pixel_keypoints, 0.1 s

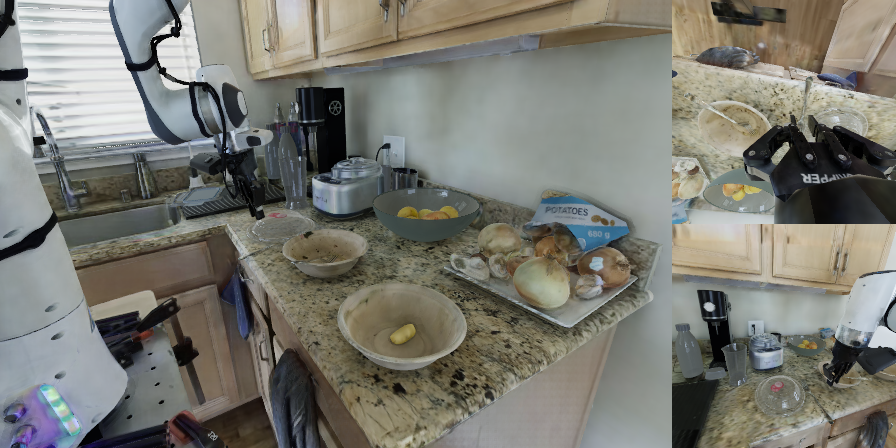R -203 -28 879, 18 89 43, -61 -24 76, 28. Camera 410, -5 -93 -37

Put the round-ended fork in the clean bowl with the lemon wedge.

R402421534421487541416481535
